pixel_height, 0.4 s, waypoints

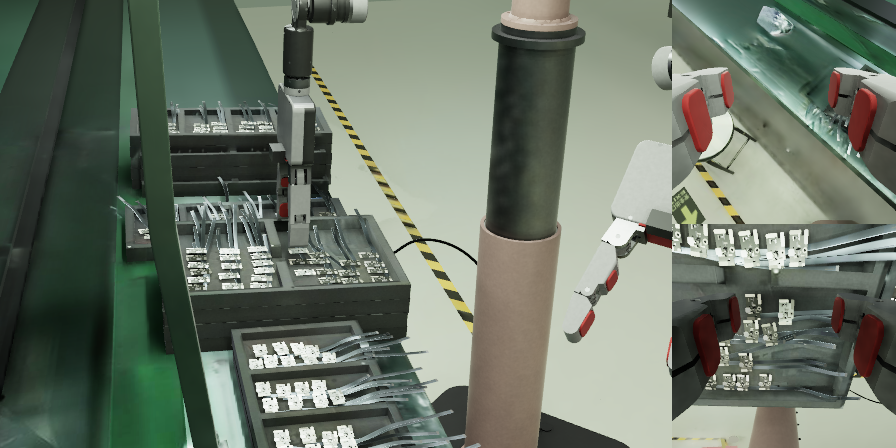R -83 747 1596, -5 100 0, -20 -1 98, 103. L 332 590 929, -44 66 -61, -82 -2 57, 106. Base. Camera 890, 0 42 91, 100 0 0

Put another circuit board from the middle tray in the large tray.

R291218164500500500503 L623349300500500500499 B500500500
